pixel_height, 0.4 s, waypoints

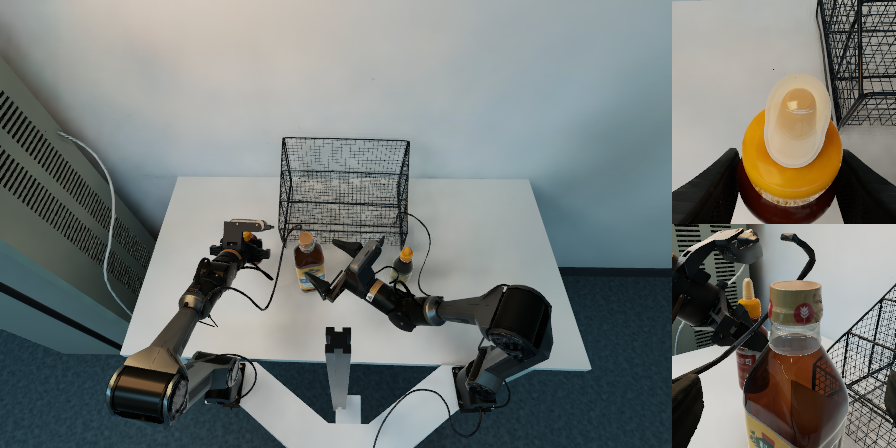R -38 797 399, -81 6 58, 59 0 81, 100. L -236 850 475, 6 69 73, 100 0 -9, 50. Camera 1010, -1 85 53, 100 1 0

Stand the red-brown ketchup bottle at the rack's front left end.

R324259213500500500500 L270204261504520500458
